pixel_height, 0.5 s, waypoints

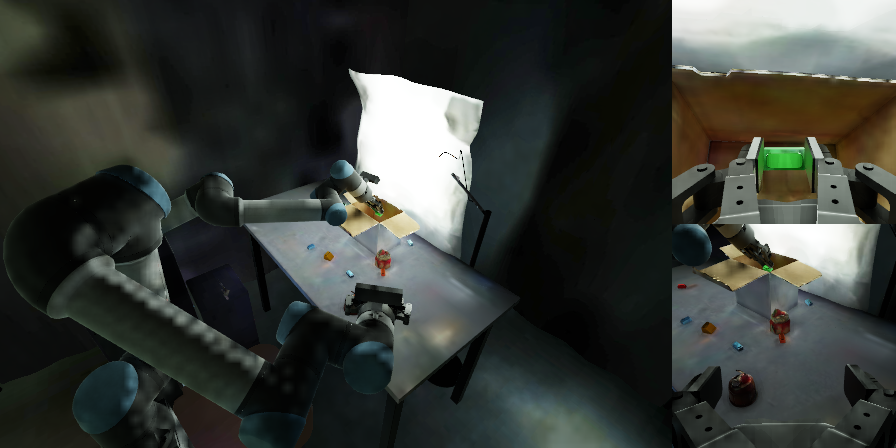R 101 581 537, 19 41 89, 98 0 -20, 85. L 173 720 1160, 56 78 29, 59 -12 -80, 29. Camera 873, 0 57 82, 100 0 0

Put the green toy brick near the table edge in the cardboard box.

R379297292500500500501 L382219095499500501472
